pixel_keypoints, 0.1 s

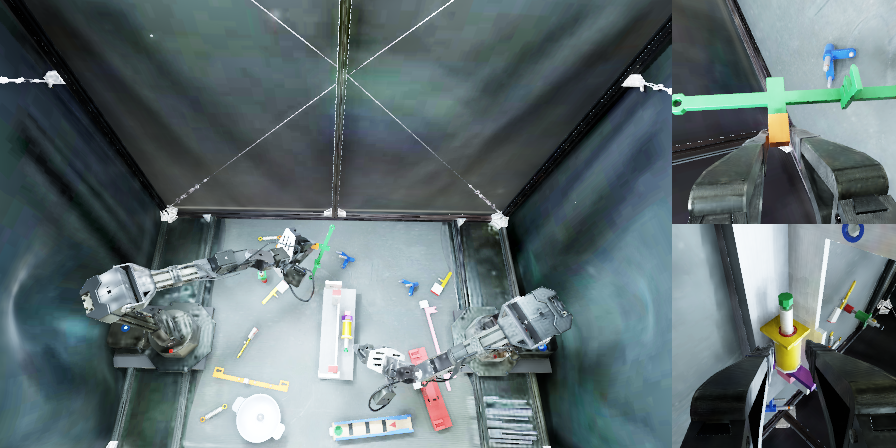R 68 357 1118, -68 -3 73, -69 -31 -65, 21. L -71 64 1151, 75 -10 65, -33 80 50, 13. Camera 1244, 2 -45 -89

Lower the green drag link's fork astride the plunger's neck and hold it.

R556702500528685500519683500 L441555483471542488474535493
